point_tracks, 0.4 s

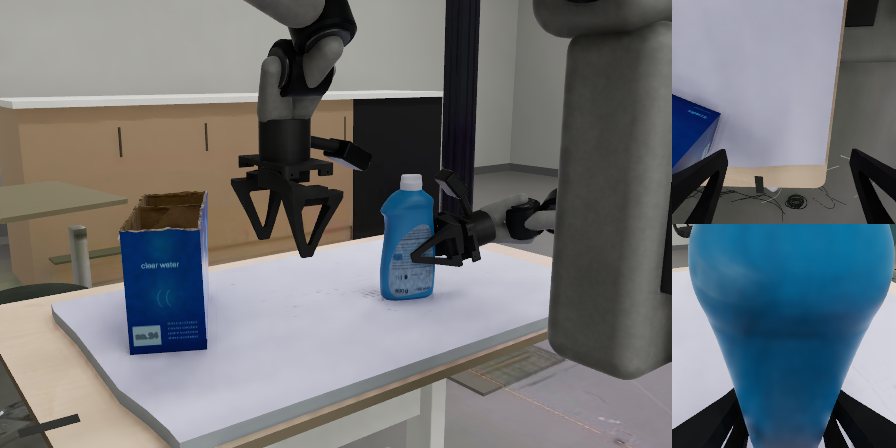R 121 45 1043, -92 32 -22, -30 -20 93, 43. L -58 16 748, -2 97 23, 59 19 -79, 89. Camera 345, 0 -98 -22
0: (478.3, 228.4, 1.070)
1: (420.4, 257.5, 1.014)
2: (404.3, 247.7, 1.072)
10: (284.8, 131.6, 0.720)
11: (311.3, 248.7, 0.705)
12: (260.5, 228.3, 0.790)

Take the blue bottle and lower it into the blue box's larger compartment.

0: (476.8, 202.7, 1.046)
1: (410.6, 228.0, 1.013)
2: (405.8, 225.4, 1.032)
10: (287.6, 52.0, 0.711)
11: (308.1, 167.2, 0.707)
12: (269.5, 158.2, 0.771)
